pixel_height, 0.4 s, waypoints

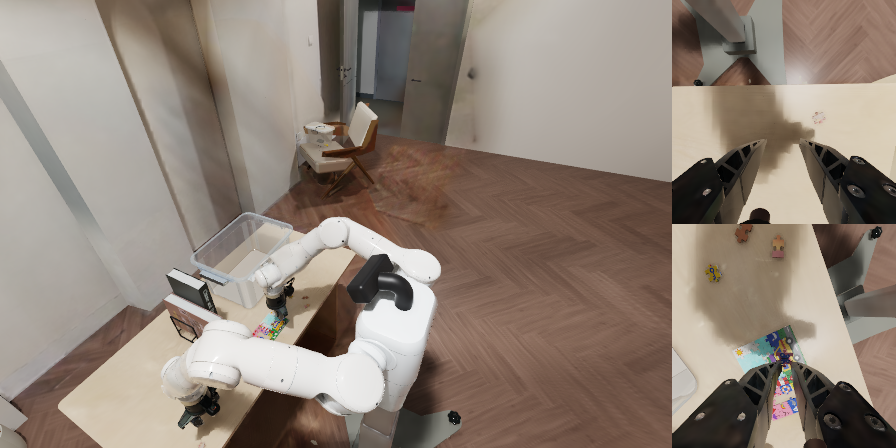R -238 1115 816, 1 100 0, 60 0 -80, 18. L -409 1097 432, 0 100 0, -47 0 -88, 39. Camera 1169, 0 61 79, 100 0 0

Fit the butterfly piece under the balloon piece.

R267326042499475501496 L207414072500500500501
